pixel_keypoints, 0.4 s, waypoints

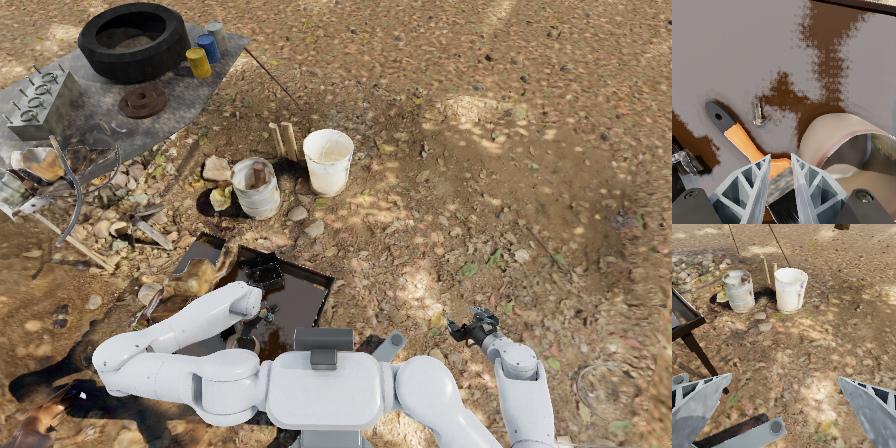R 388 279 1104, -27 -33 90, 94 -31 17, 82. L -278 341 1214, -2 51 86, -22 84 -50, 16. Camera 1336, 0 -52 -86

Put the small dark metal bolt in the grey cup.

L438633571432654563436635567
